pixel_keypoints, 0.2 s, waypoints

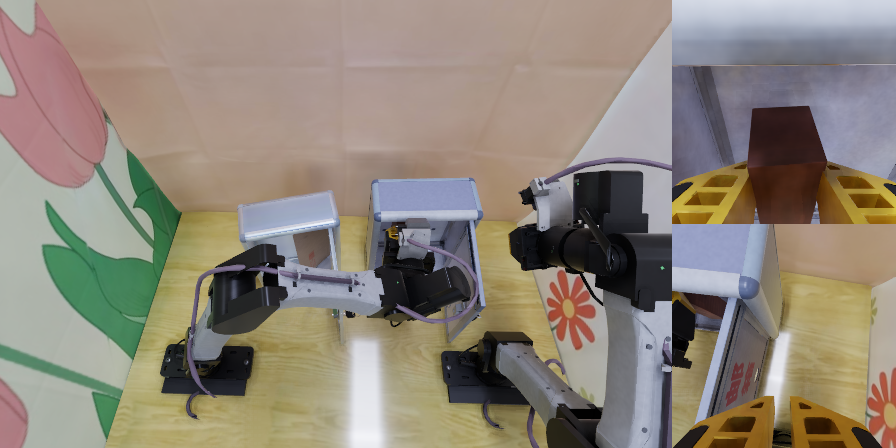R 316 28 624, -7 -4 100, 99 -13 6, 7. L 144 15 780, 1 -76 65, 100 0 -3, 29. Camera 873, -2 -53 -85

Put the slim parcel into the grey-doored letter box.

R734536500678526500691523500 L574584513577514513558513512
